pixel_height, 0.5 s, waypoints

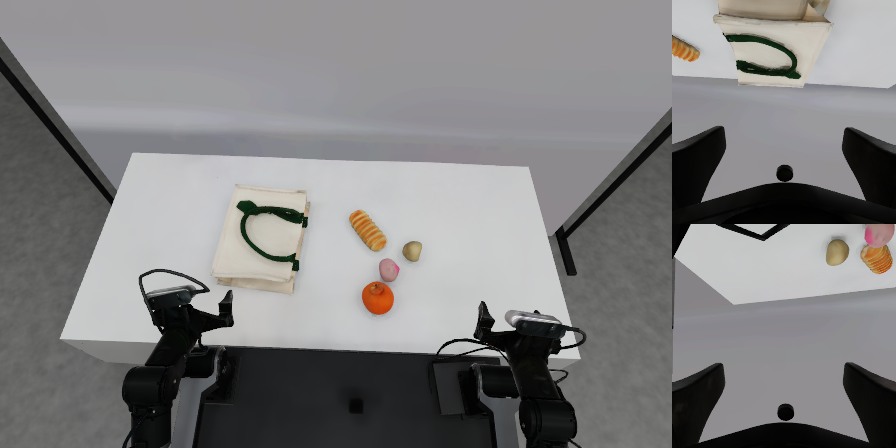R 349 774 268, 10 44 89, -99 -7 15, 99. L -266 792 308, 7 52 85, -100 6 4, 99. Camera 1087, 1 85 52, 100 -1 0

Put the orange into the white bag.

R495302273491494500500 L208276295489500500461
